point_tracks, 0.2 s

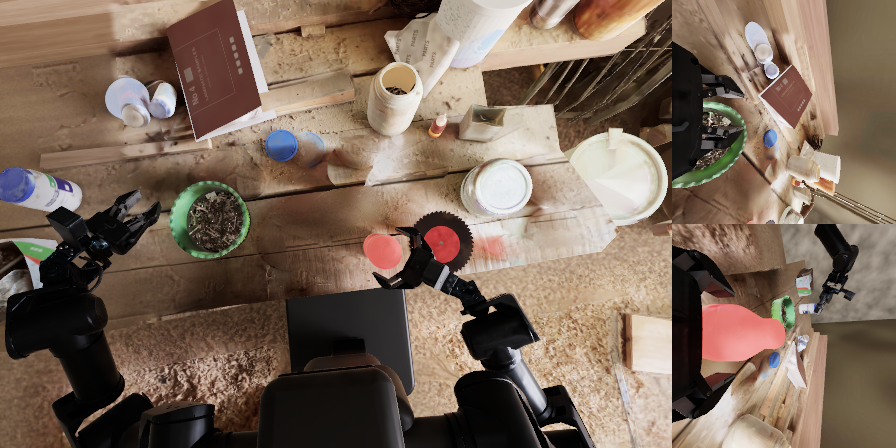R 103 57 765, -81 -40 42, 46 -89 3, 106. L -426 -49 739, 42 -71 57, 88 47 -6, 46. Camera 940, -4 -7 -100
0: (428.1, 272.8, 0.714)
1: (367.7, 272.9, 0.763)
2: (392.5, 224.6, 0.767)
10: (102.7, 241.9, 0.671)
11: (158.9, 209.1, 0.737)
12: (133.9, 195.5, 0.741)

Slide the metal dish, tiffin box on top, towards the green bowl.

0: (435.1, 276.4, 0.714)
1: (374.4, 276.4, 0.763)
2: (399.2, 228.1, 0.768)
10: (102.7, 241.9, 0.671)
11: (158.8, 209.0, 0.737)
12: (133.9, 195.5, 0.741)
